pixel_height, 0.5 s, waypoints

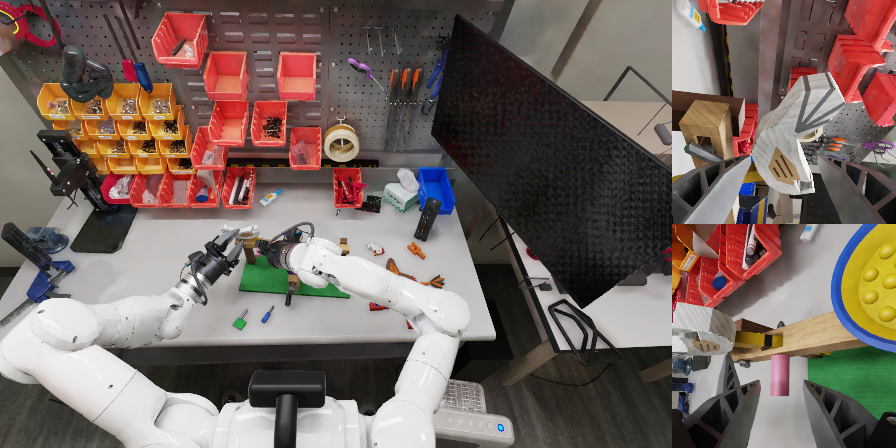R -185 863 570, -58 62 52, 72 69 -2, 30. L -255 833 603, 53 -7 85, -14 -99 0, 46. Camera 1046, 3 78 62, 100 -3 0

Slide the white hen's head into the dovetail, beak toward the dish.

R307257256513464473510 L237241212500500500501
